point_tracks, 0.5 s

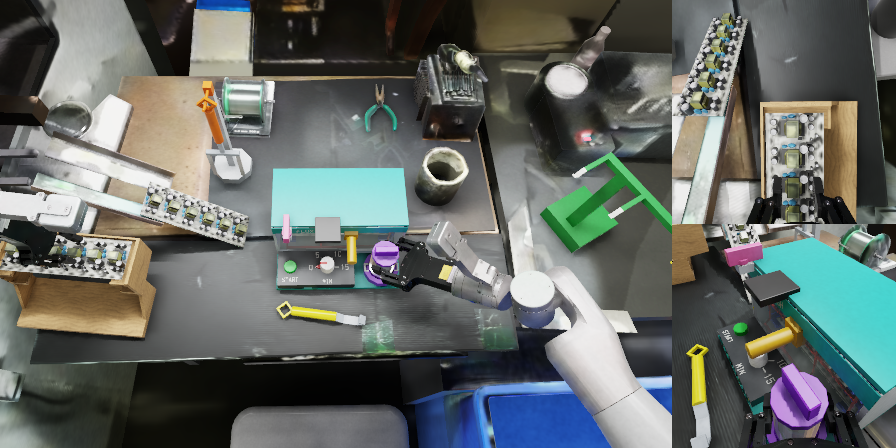R 92 62 835, -81 -21 54, 46 -80 37, 46. L -421 37 725, 26 36 90, -7 93 -35, 30. Camera 865, 3 -41 -91
0: (449.5, 276.5, 0.770)
1: (379.0, 273.9, 0.823)
2: (394.4, 243.4, 0.848)
10: (-1.8, 219.8, 0.617)
11: (63.5, 263.1, 0.716)
12: (72.2, 232.9, 0.734)

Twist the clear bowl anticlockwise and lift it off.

0: (451.4, 273.6, 0.757)
1: (380.7, 268.1, 0.811)
2: (393.9, 242.3, 0.831)
10: (33.7, 226.0, 0.616)
11: (100.7, 267.5, 0.711)
12: (108.1, 237.4, 0.729)
